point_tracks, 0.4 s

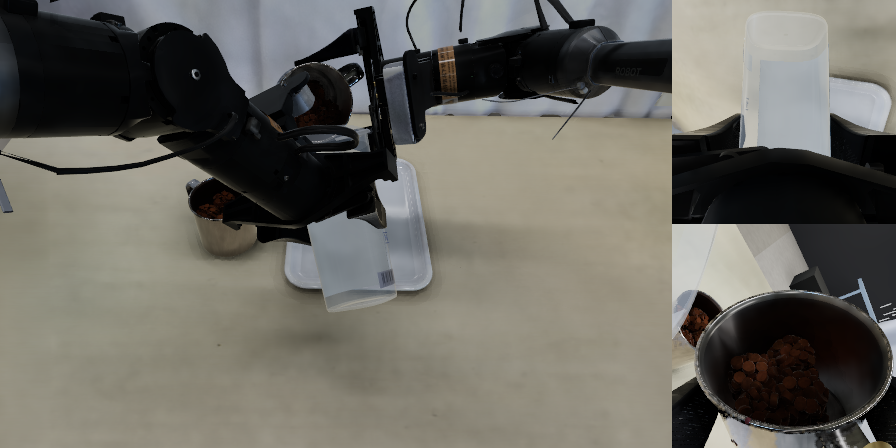R -23 -139 510, -96 11 25, -19 -92 -34, 79. L 8 -1 437, 50 37 78, -86 24 44, 67. Camera 492, 3 -67 -74
0: (423.4, 81.0, 0.479)
1: (324.9, 144.2, 0.527)
2: (306.4, 55.1, 0.493)
10: (266.7, 164.2, 0.343)
11: (306.3, 233.0, 0.457)
12: (384.7, 211.2, 0.418)

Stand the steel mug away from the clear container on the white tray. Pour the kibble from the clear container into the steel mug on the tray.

0: (427.2, 76.7, 0.453)
1: (317.9, 115.7, 0.498)
2: (305.8, 63.5, 0.461)
10: (258.3, 169.1, 0.340)
11: (319.0, 228.3, 0.446)
12: (360.8, 216.9, 0.424)
